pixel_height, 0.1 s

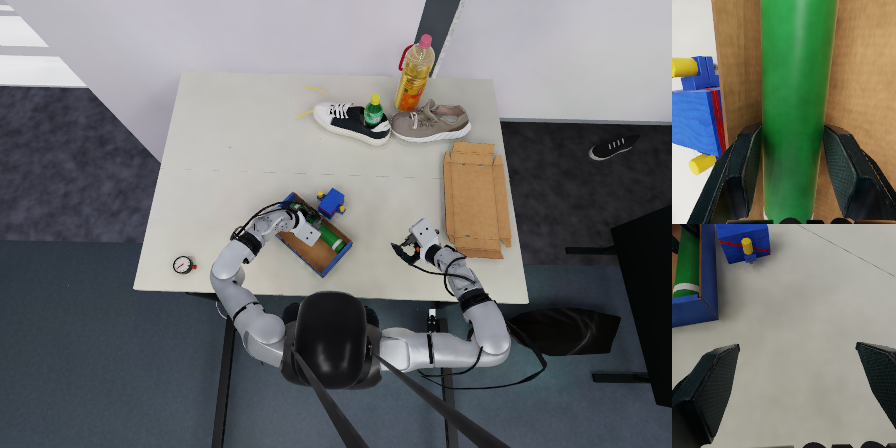R 204 881 268, -50 62 61, 78 1 63, 78. L -55 971 337, 50 84 22, -57 51 -65, 40. Camera 1000, 2 95 33, 100 -2 0

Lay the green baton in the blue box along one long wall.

R405236119500500500501 L313223029500500500460
